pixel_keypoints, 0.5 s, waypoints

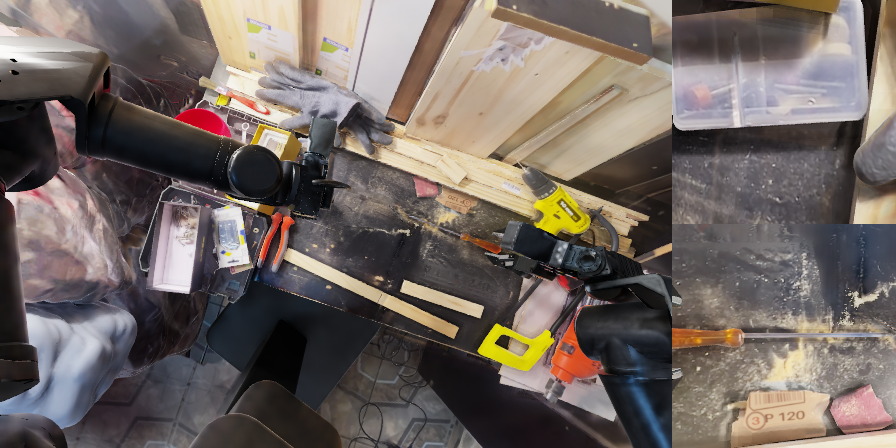R 343 47 652, -28 -10 96, 37 -93 1, 40. L -46 -59 695, -1 1 100, 98 20 1, 0. Camera 718, 1 -1 -100

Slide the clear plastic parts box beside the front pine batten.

R714550500655555500667512500 L487461483497469486481467486
